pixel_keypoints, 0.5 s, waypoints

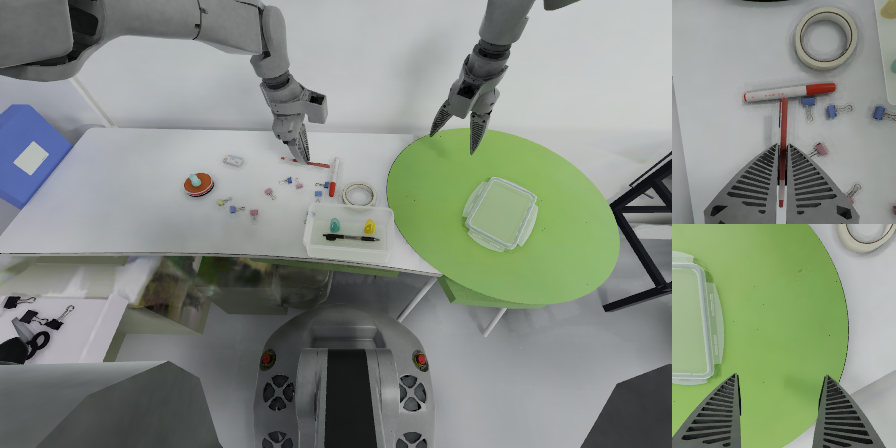R 318 -226 738, 6 47 88, -80 -50 32, 106. L -89 -184 775, 14 48 86, -22 87 -45, 9. Base. Head 0 57. Camera 607, 0 -54 -84

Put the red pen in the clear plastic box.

R632320500639392498594362502 L458335430469396441470387437 B500500500
